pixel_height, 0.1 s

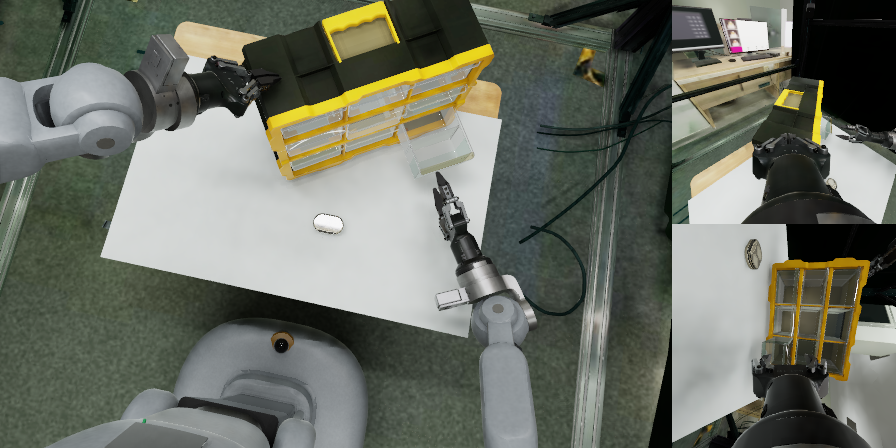R 207 905 251, -31 17 94, -13 -98 14, 78. L -90 694 367, 61 63 48, 62 0 -79, 5. Camera 1014, 1 98 18, 100 -1 0

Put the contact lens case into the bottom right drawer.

R423186117489490487512 L275081313498500501499
